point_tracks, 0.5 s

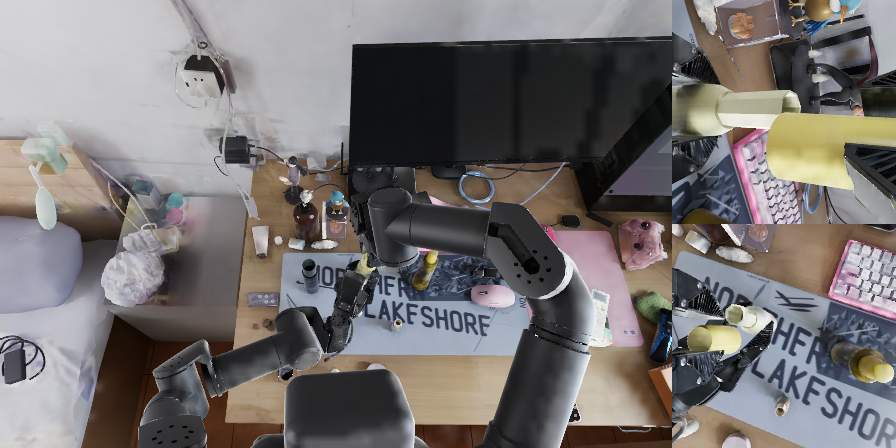R 82 82 1079, 0 47 88, 34 83 -44, 29. L 80 120 1227, 34 -54 77, 93 34 -17, 43. Camera 1233, 0 -46 -89
0: (374.3, 236.0, 0.973)
1: (366.6, 249.4, 1.090)
2: (374.3, 267.3, 1.068)
10: (351.6, 297.4, 1.134)
11: (376.3, 272.3, 1.221)
12: (354.5, 264.1, 1.232)

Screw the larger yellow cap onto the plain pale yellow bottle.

0: (363.1, 227.7, 0.975)
1: (356.1, 244.8, 1.088)
2: (364.3, 256.2, 1.074)
10: (351.6, 297.3, 1.134)
11: (373.6, 271.3, 1.223)
12: (357.1, 265.1, 1.231)
